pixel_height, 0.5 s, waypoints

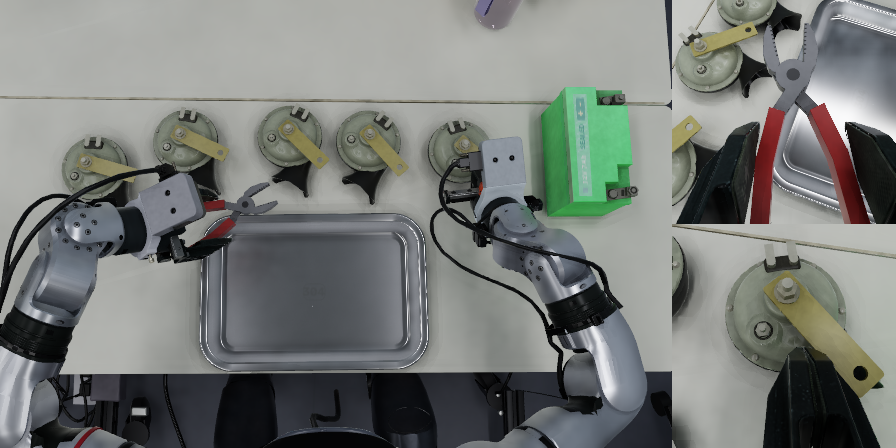R 194 853 223, -10 72 68, 99 1 13, 0. L -133 761 143, 71 67 23, 34 -4 -94, 51. Camera 915, 1 98 18, 100 -1 0

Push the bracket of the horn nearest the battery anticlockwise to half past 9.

R498157062500501499500 L216220154500500500497
